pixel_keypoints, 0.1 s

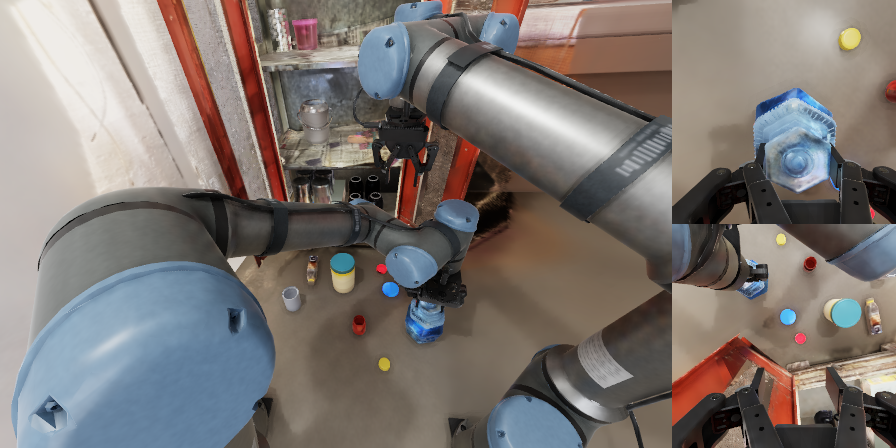R 156 -103 607, 8 76 64, -95 -14 28, 59. L 247 215 672, 7 76 64, -95 -14 26, 55. Camera 744, -6 -76 -65

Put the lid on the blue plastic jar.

R569361500584438498547434502 L601580500587615502597629498
